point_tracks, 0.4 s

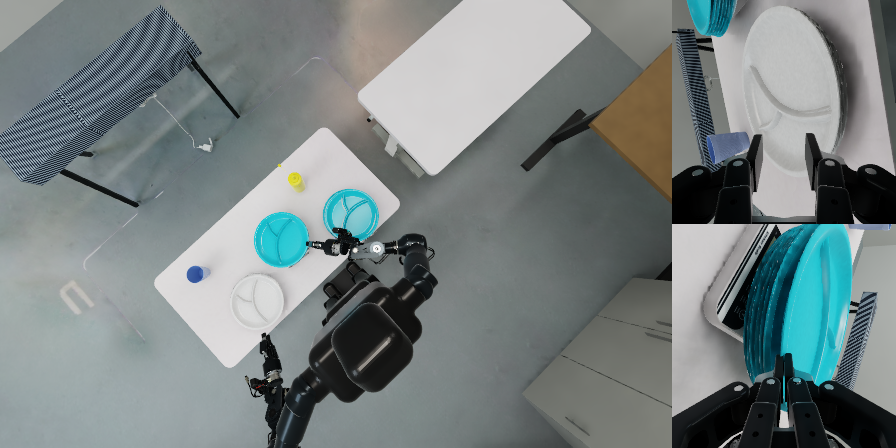R -127 92 1349, -81 -8 58, -57 -15 -81, 4. L -314 505 1290, -35 -69 64, 24 59 77, 35. Camera 1461, 0 -9 -100
0: (329.1, 246.9, 1.279)
1: (310.4, 243.9, 1.359)
2: (307.1, 243.4, 1.339)
10: (271.4, 363.5, 1.214)
11: (268.5, 338.5, 1.311)
12: (263.3, 335.0, 1.269)

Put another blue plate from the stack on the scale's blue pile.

0: (329.0, 246.7, 1.278)
1: (311.3, 243.9, 1.364)
2: (306.2, 243.1, 1.334)
10: (271.5, 363.4, 1.214)
11: (268.6, 338.5, 1.312)
12: (263.2, 334.9, 1.269)
